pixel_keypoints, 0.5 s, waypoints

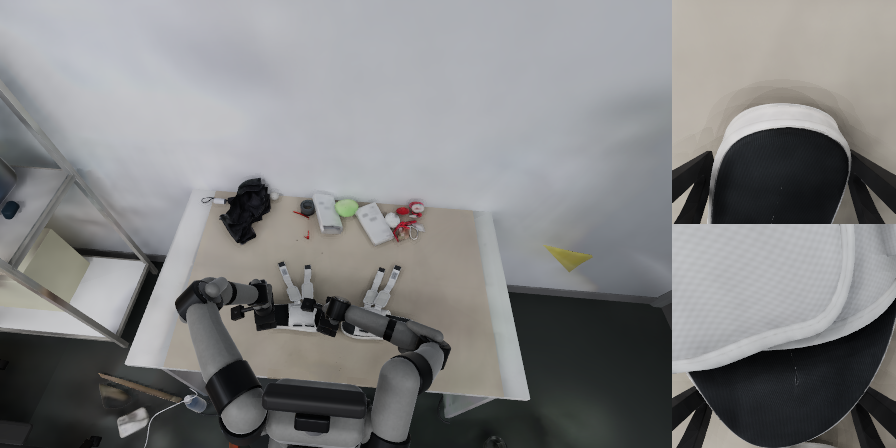R -28 351 1300, -19 52 83, 28 -78 56, 84. L -248 332 1298, -3 53 85, -20 -83 51, 83. Camera 1292, 3 -57 -82

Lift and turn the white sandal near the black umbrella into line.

R497630503487664505494627500 L430621505433622498435650512
